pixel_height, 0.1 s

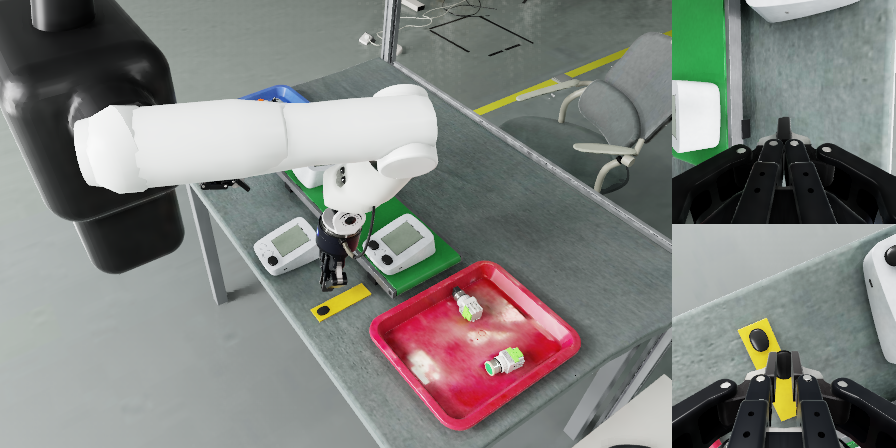R -21 813 691, -16 99 2, -19 -5 98, 15. L -207 794 956, 63 77 1, -69 57 -45, 0. Camera 870, 0 69 72, 100 0 0

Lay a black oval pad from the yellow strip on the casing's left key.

R317276059503516500497 L245186076500500500500
